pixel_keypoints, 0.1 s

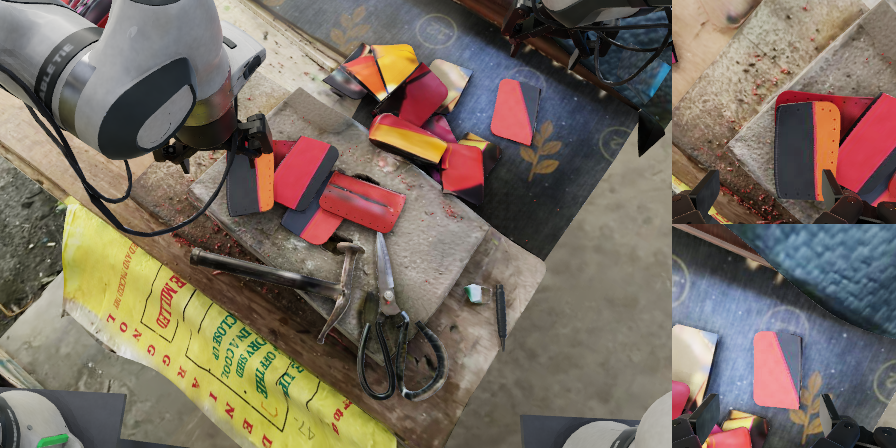R 307 -246 919, -4 37 93, 97 24 -6, 84. L -159 -80 844, -2 36 93, 100 -8 5, 86. Camera 876, 4 -37 -93

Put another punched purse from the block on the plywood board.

R736171500669243500740267500 L383374520443432512364442523
